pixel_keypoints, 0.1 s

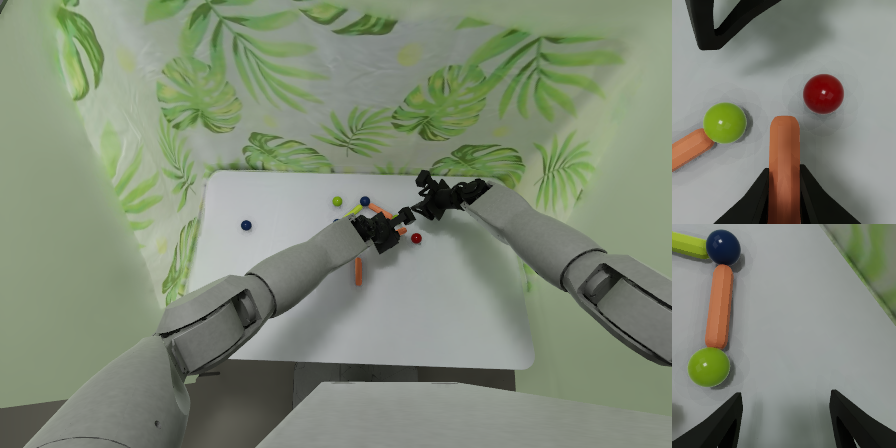R 253 -69 1022, -52 0 85, 53 -78 33, 55. L 173 30 994, 56 6 82, 40 85 -34, 18. Base. Head 0 66. Camera 984, -1 -39 -92

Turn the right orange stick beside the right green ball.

R613463500575482499588451501 L540522494559525501555515496 B500500500 E500500
